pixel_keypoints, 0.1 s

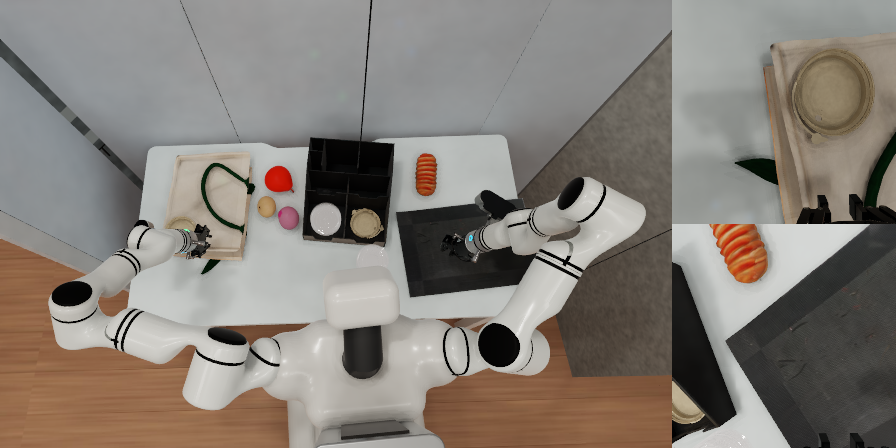R 307 72 1190, -22 22 95, 85 52 8, 22. L -362 47 1220, 7 3 100, 17 -99 2, 23. Camera 1278, -1 -34 -94

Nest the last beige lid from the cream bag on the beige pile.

R634528500604533500619546500 L341528499361512499358539499
